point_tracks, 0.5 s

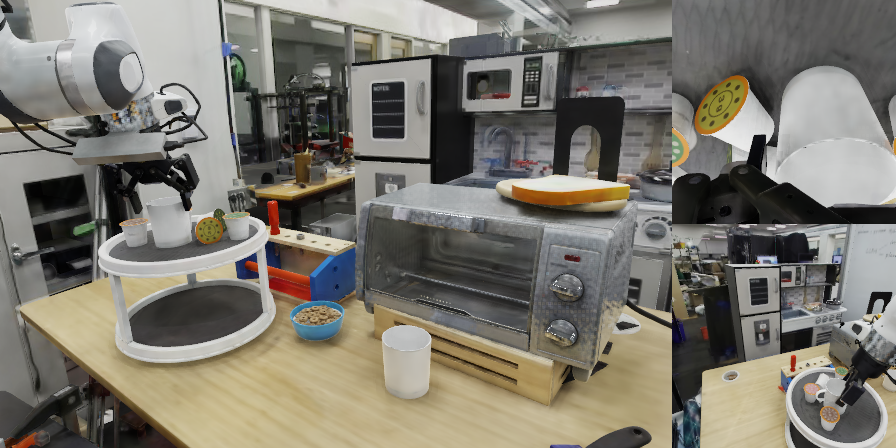R -315 -24 825, 7 83 56, -100 6 4, 88. Camera 433, -5 -96 -28
0: (143.8, 151.1, 0.758)
1: (193.1, 209.4, 0.823)
2: (134.9, 212.8, 0.827)

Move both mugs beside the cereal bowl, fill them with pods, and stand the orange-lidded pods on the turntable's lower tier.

0: (148.5, 151.9, 0.770)
1: (196.4, 209.4, 0.835)
2: (139.2, 212.4, 0.839)
